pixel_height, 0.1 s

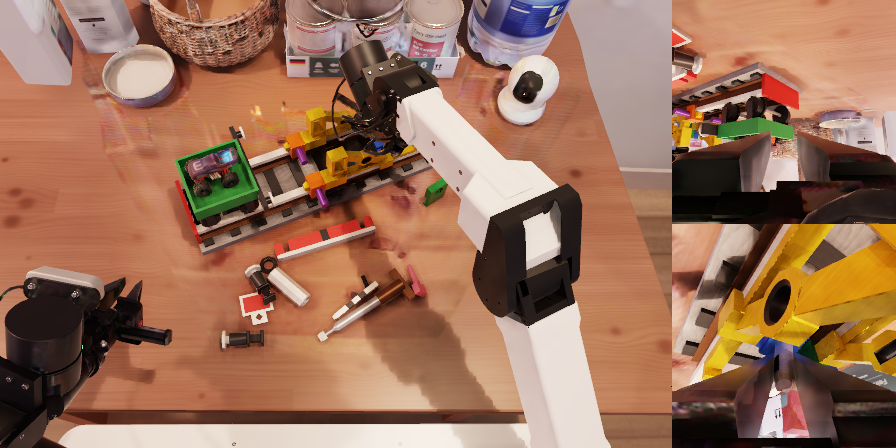R 98 724 524, 11 88 45, -85 -15 51, 14. L -239 654 232, 15 58 80, -98 0 19, 20. Camera 784, 3 90 44, 100 -3 0

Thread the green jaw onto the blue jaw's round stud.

R376134062499497504486 L129288130500500500501
